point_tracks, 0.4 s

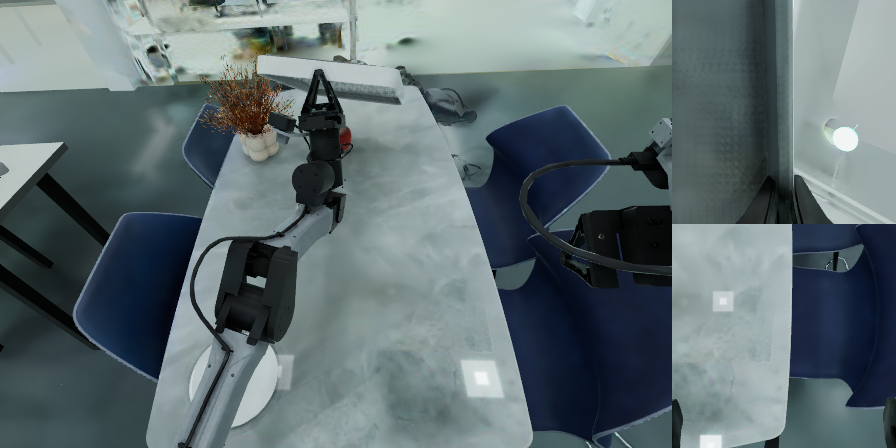R 300 34 339, 5 20 98, 100 -1 -5, 98. L -29 -259 569, -8 -96 -25, -23 27 -94, 9. Camera 616, -5 -64 -77
0: (759.6, 238.8, 0.222)
1: (561.2, 256.2, 0.342)
2: (678.0, 256.1, 0.336)
10: (325.5, 147.8, 0.600)
11: (317.5, 77.3, 0.556)
12: (321.9, 79.9, 0.583)

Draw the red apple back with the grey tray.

0: (759.7, 238.8, 0.222)
1: (561.2, 256.2, 0.342)
2: (678.0, 256.0, 0.336)
10: (322.7, 158.8, 0.634)
11: (316.5, 93.9, 0.602)
12: (319.3, 95.9, 0.621)
